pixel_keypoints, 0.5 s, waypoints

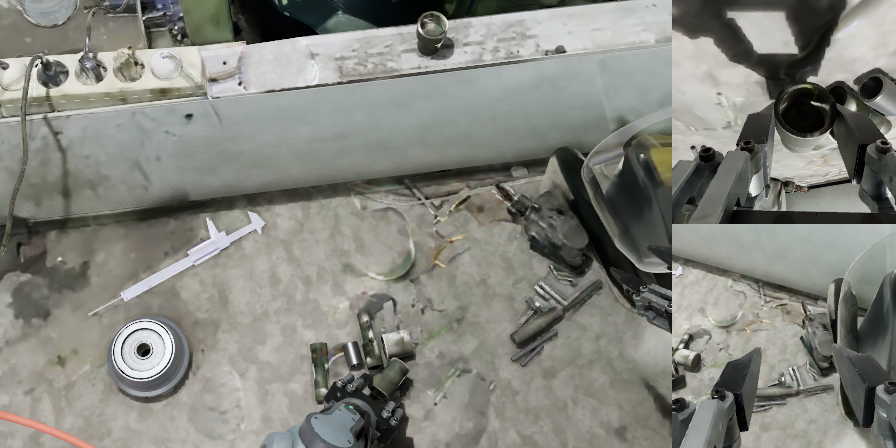R 318 41 960, -37 -32 87, 86 -48 19, 49. L 62 210 1167, 32 -13 94, -81 -55 20, 35. Camera 1201, 0 -36 -93

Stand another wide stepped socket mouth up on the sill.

R870624500770583500825532500 L522765430541708435553725442
